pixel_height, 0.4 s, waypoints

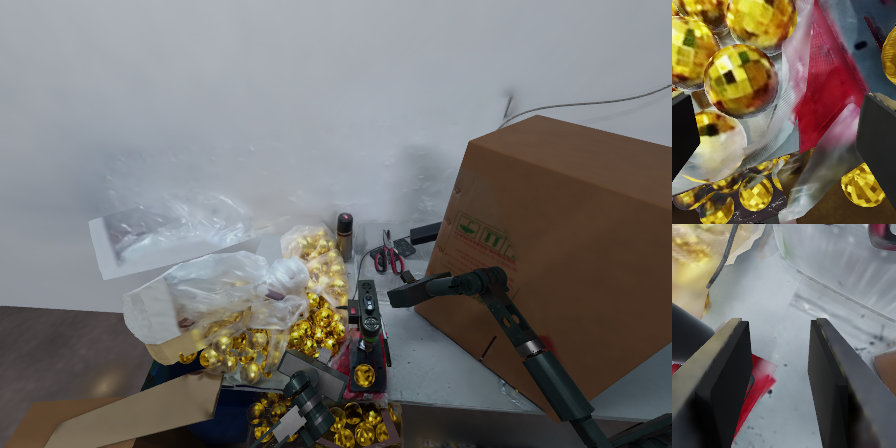R 184 702 529, -32 79 52, 90 7 44, 24. L -35 781 344, 12 87 48, 91 10 -41, 67. Base. Camera 891, 0 64 77, 100 0 0

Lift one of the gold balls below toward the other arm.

R410331150517482534499 L317362095482471494498
